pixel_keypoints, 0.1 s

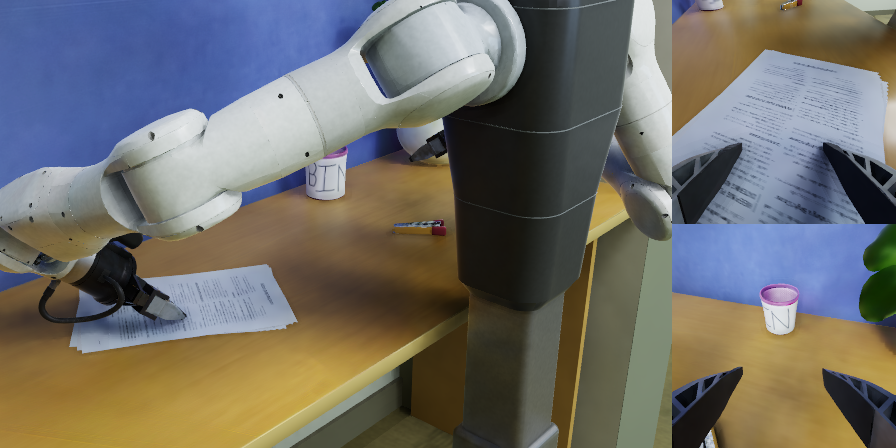R 171 -134 1523, -74 39 55, 45 -33 83, 80. L -256 119 1185, 59 45 67, 61 30 -73, 80. Camera 572, 0 -92 -38

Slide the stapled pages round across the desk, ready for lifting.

L261574497341643499309605498
